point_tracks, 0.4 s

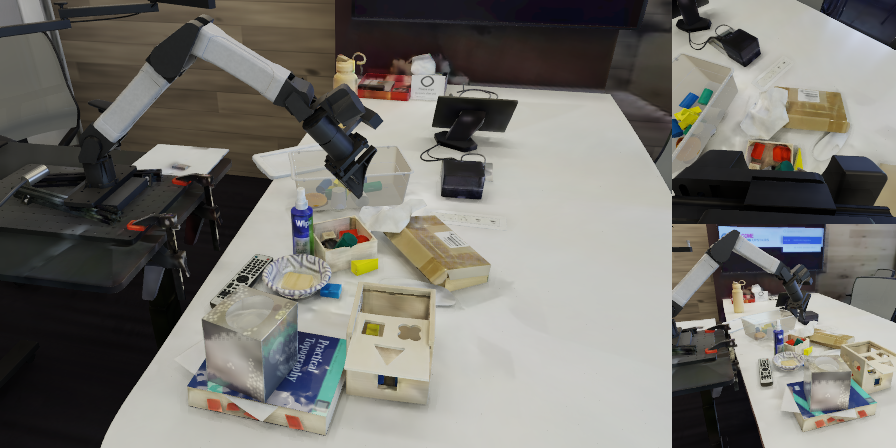R 38 -75 1205, 59 54 59, 41 43 -81, 40. Camera 726, 0 -87 -50
0: (320.2, 156.9, 1.134)
1: (347.5, 185.3, 1.229)
2: (359.3, 195.4, 1.181)

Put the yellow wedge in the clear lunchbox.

0: (321.2, 175.4, 1.106)
1: (353.7, 200.2, 1.197)
2: (361.5, 214.7, 1.150)
